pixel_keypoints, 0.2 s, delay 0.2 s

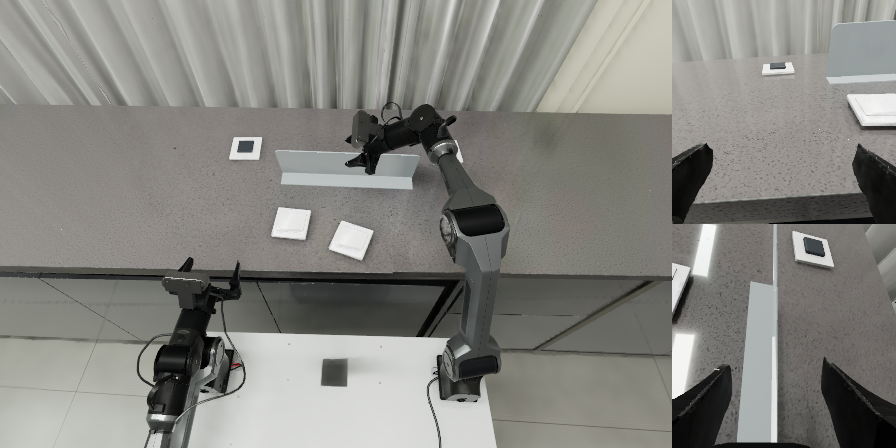R 37 -178 902, -72 14 68, 7 -96 27, 57. L -268 92 805, 6 -72 69, 99 10 2, 97. Camera 785, -1 -54 -84

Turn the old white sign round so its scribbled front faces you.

R550375521510414520512383517
